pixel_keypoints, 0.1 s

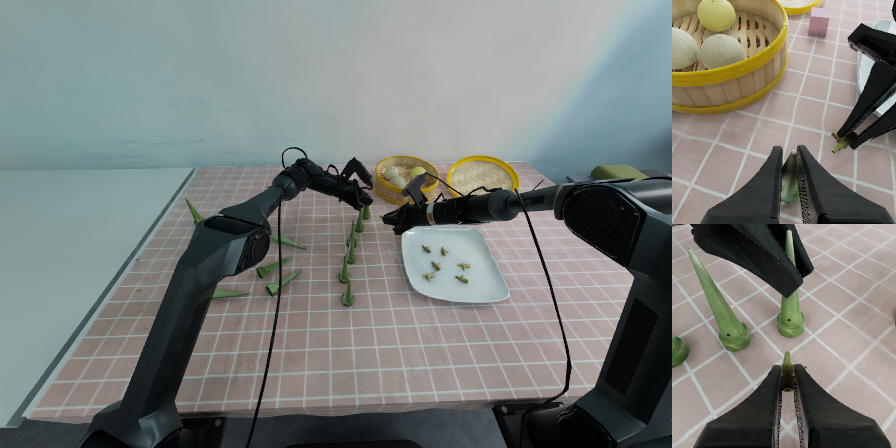R 153 -17 668, -64 6 77, 62 -55 56, 7. L 94 -74 680, 79 23 57, 29 68 -67, 9. Camera 515, 0 -69 -72

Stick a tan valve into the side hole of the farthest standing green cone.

R586484508547492510550487502 L500444500532467505530460495
